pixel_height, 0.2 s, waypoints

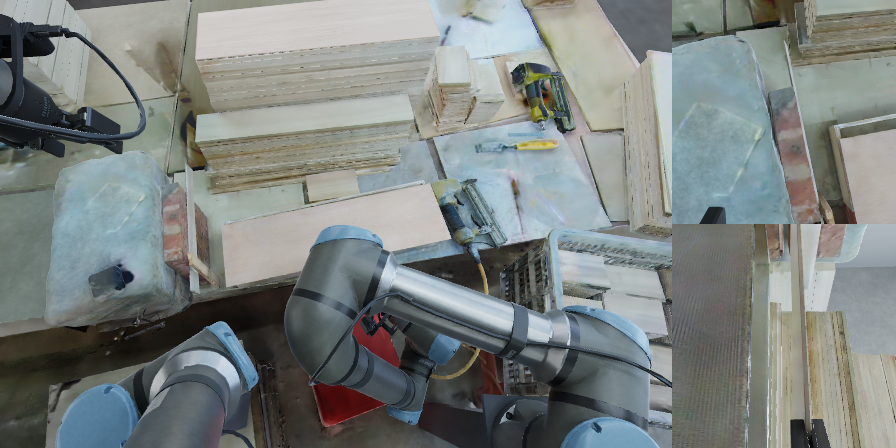R -10 815 288, -75 -1 66, 1 -100 0, 4. L -394 437 339, -1 96 26, 100 0 4, 87. Camera 938, -2 90 43, 100 3 0

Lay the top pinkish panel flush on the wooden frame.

R341259122500500500496 L092150501500500500501
